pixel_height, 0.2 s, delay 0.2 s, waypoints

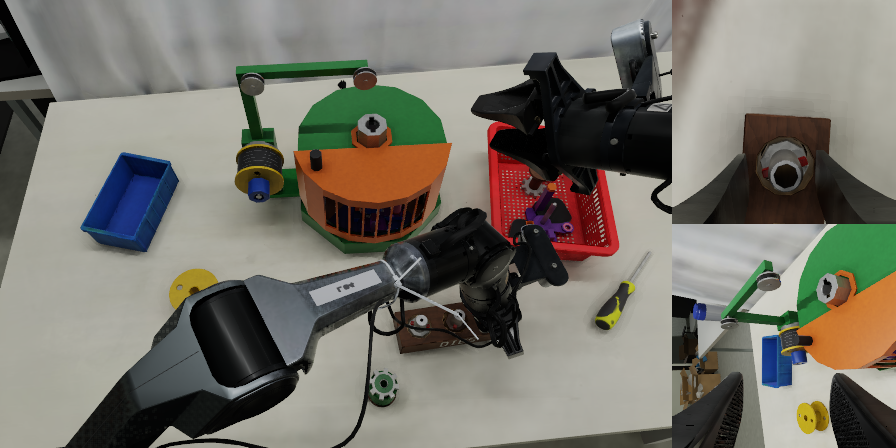R 152 379 338, -66 49 57, 51 85 -14, 45. L 204 660 253, 33 94 7, 26 -2 -97, 33. Camera 716, -2 86 51, 100 2 0

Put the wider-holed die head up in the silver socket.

R498123338499500500501 L496308058500500500501
